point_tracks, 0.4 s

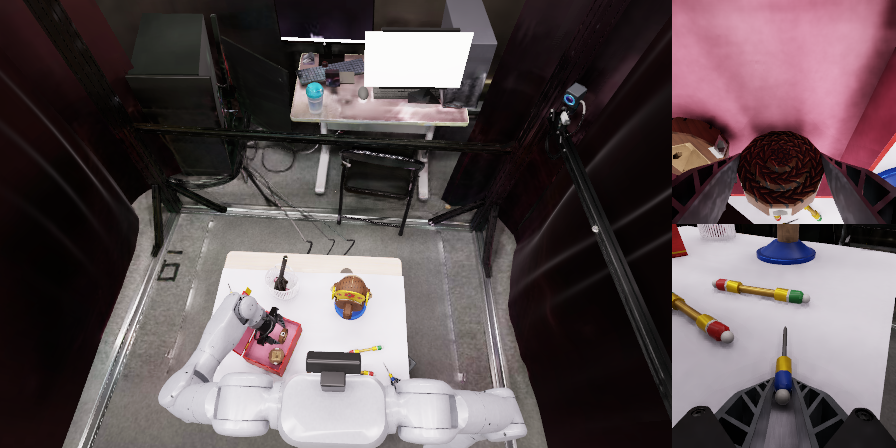R 214 583 1390, -39 -37 85, 89 -38 24, 11. L -201 419 1403, 45 60 66, 31 -80 51, 58. Camera 1518, -1 -54 -84
0: (411.4, 405.5, 1.289)
1: (389.9, 382.4, 1.387)
2: (397.0, 378.4, 1.394)
10: (264.1, 321.9, 1.323)
11: (286.4, 325.8, 1.422)
12: (278.5, 345.5, 1.383)

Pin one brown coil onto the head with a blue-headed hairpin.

0: (412.9, 401.1, 1.252)
1: (391.5, 377.5, 1.351)
2: (396.2, 374.6, 1.356)
10: (264.6, 318.3, 1.291)
11: (285.3, 327.8, 1.379)
12: (281.5, 337.1, 1.361)
